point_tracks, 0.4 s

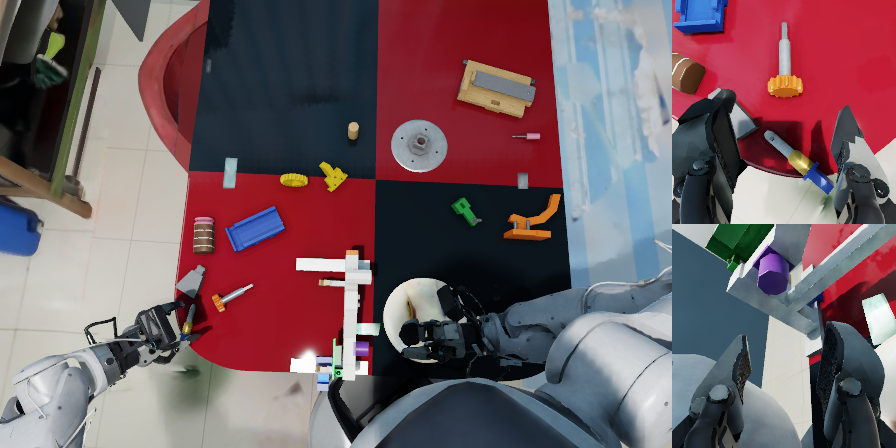R 138 240 860, -99 12 9, 2 -47 88, 45. L -298 194 854, 62 -30 72, 47 88 -3, 59. Camera 994, 0 -22 -97
0: (465.2, 337.3, 0.849)
1: (406.6, 355.3, 0.831)
2: (402.7, 332.1, 0.889)
10: (127.8, 352.7, 0.767)
11: (195.5, 339.1, 0.853)
12: (177.4, 303.8, 0.855)

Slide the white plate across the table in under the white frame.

0: (490.4, 326.4, 0.854)
1: (433.2, 351.9, 0.849)
2: (427.1, 320.3, 0.902)
10: (127.7, 352.7, 0.767)
11: (195.4, 339.2, 0.853)
12: (177.3, 303.8, 0.855)
